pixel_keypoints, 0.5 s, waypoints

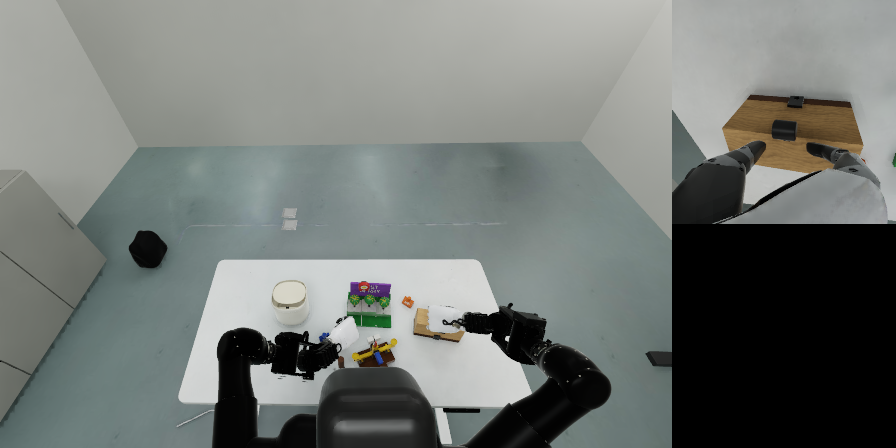R 358 350 1076, 27 53 80, -95 0 32, 36, tips -25 132 202, -32 183 214, -39 127 163, -60 130 156, -81 134 150. L 25 405 1150, -12 44 89, 89 -35 29, 22, tips 29 116 189, 30 175 200, 37 127 148, 58 132 141, 79 136 135. Camera 1126, -3 -68 -73

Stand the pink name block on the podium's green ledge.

R605639500616656498594653502t500501500i500500500 L491600470492590482480602482t500500500i500499500
